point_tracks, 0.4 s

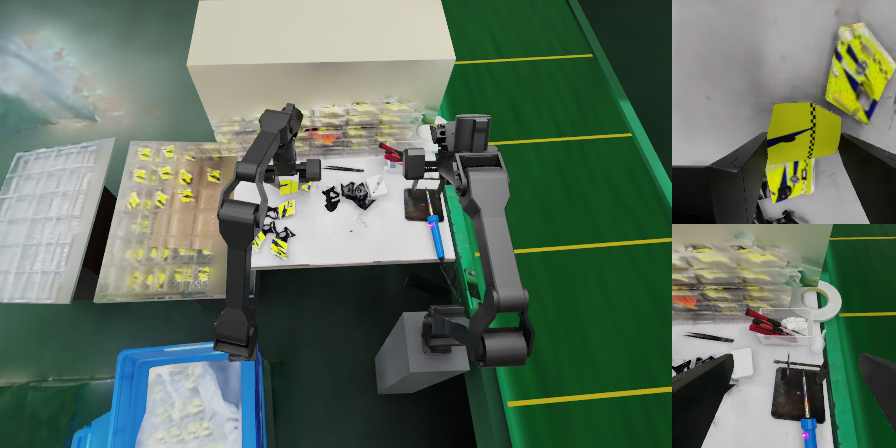R 227 -149 853, -4 -36 93, 100 -5 3, 86. L -133 -105 1082, -1 50 87, 100 -2 2, 44. Camera 955, 0 -46 -89
0: (457.4, 168.6, 0.742)
1: (415.4, 157.0, 0.852)
2: (463.1, 155.0, 0.855)
10: (283.9, 158.7, 0.978)
11: (300.0, 186.2, 1.083)
12: (276.8, 186.5, 1.081)

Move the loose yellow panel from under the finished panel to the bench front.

0: (457.4, 168.5, 0.742)
1: (415.3, 156.9, 0.852)
2: (463.2, 154.9, 0.855)
10: (283.6, 157.2, 0.974)
11: (291.8, 185.0, 1.078)
12: (284.4, 185.0, 1.078)
